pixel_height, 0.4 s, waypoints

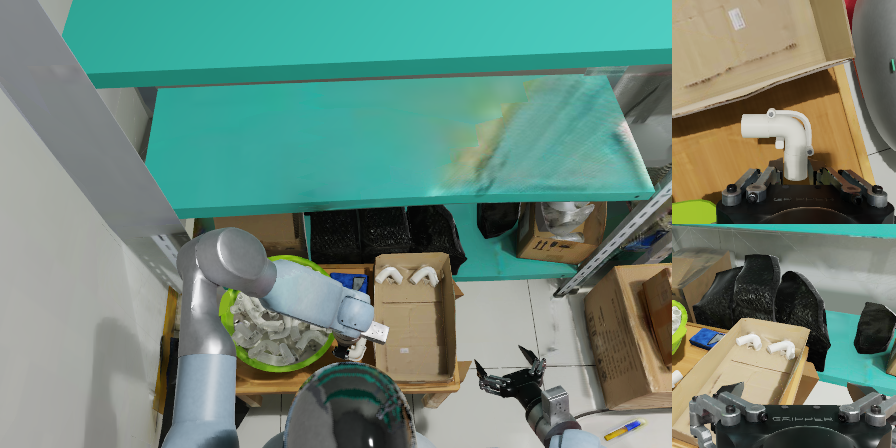R 330 1171 343, -23 56 79, 96 -1 29, 104. L -9 1365 405, -7 100 2, -32 0 -95, 25. Camera 1428, -2 87 50, 100 2 0

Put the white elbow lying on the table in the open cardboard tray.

L348350151500502500475
